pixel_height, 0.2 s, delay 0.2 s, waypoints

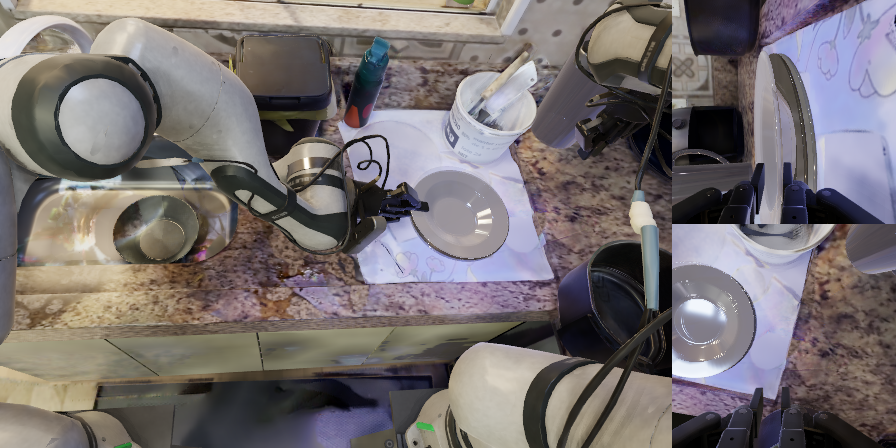R 501 559 465, 10 99 3, 94 -10 31, 19. L 263 779 458, 94 33 11, -32 95 -4, 19. Camera 844, 10 88 47, 99 -11 0

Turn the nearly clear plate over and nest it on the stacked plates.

R590150286501500499499 L400209074500501500499
